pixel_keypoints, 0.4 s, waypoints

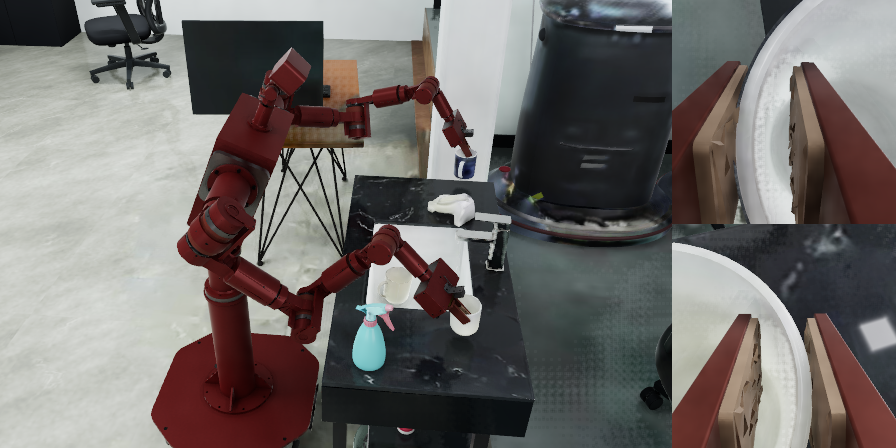R 321 231 1600, 69 71 14, -39 52 -76, 11. L 470 -255 2284, 52 78 36, -27 55 -79, 9. Base. Camera 1193, 0 -83 -56

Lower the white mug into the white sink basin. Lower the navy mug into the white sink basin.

R583547557614581566615588571 L592356484607400485608397481 B500500500
